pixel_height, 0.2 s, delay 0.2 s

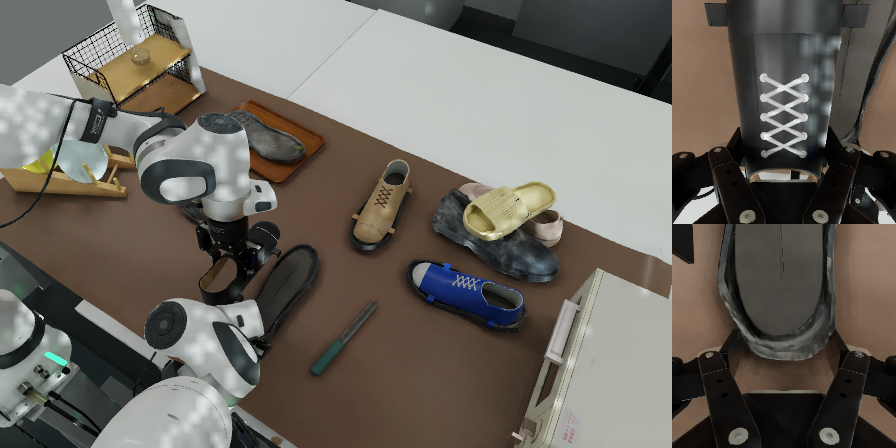R -176 943 405, 17 92 35, 89 0 -45, 66. L -209 848 515, -8 98 -20, 91 -1 -42, 70. Camera 965, 0 80 60, 100 -1 0

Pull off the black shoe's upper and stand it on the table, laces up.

R249341024499499500461 L226265126501503501461
